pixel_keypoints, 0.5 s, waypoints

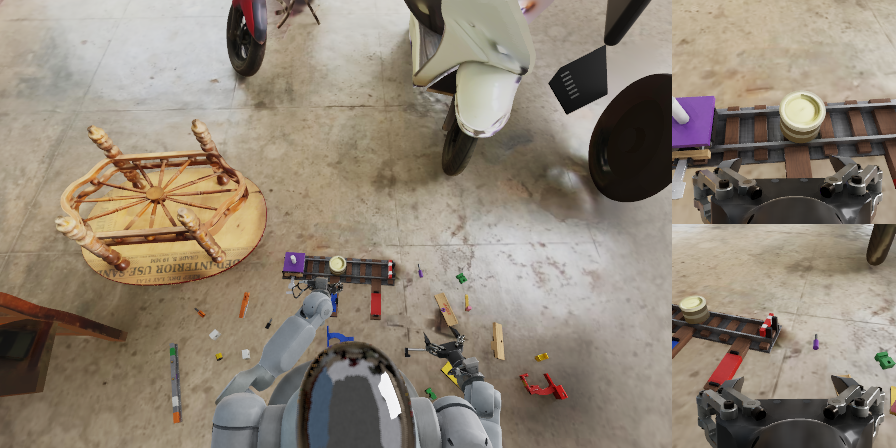R 368 387 1263, -19 -42 89, 97 -21 11, 97. L -37 237 1442, 8 -14 99, 99 9 -7, 97. Camera 1541, -1 -47 -88

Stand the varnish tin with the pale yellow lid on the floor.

L499574549514568547487565545
